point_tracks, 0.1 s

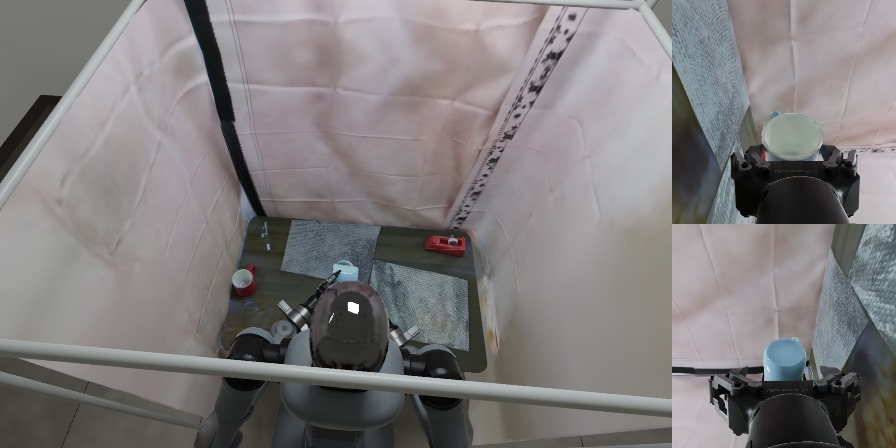R 95 239 1367, -51 -73 45, -2 53 84, 102. L 10 194 1397, 65 -63 43, 5 -53 -85, 80. Camera 1431, 2 -53 -85
0: (380.1, 316.7, 1.313)
1: (363.1, 282.4, 1.316)
2: (360.6, 295.2, 1.419)
10: (317.5, 298.8, 1.346)
11: (339.5, 270.2, 1.355)
12: (338.1, 281.1, 1.440)

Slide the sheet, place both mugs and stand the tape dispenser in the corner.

0: (380.1, 317.0, 1.313)
1: (363.3, 282.6, 1.316)
2: (360.6, 295.4, 1.419)
10: (319.7, 298.8, 1.346)
11: (341.0, 272.2, 1.371)
12: (340.5, 278.8, 1.422)
